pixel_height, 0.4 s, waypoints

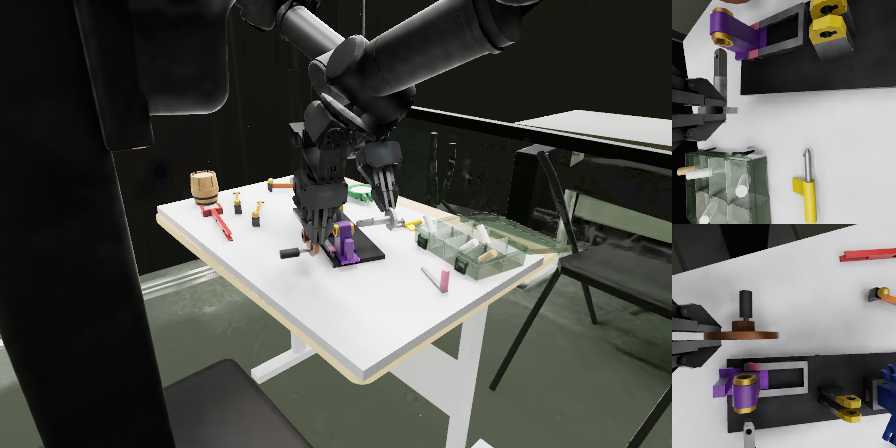R -36 318 696, -9 97 24, 94 0 33, 8. L 102 305 814, 17 87 -46, 94 0 35, 8. Camera 402, 0 40 92, 100 0 0

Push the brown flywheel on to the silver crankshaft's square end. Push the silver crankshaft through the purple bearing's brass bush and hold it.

R317234084500500500492 L386207093499502500492
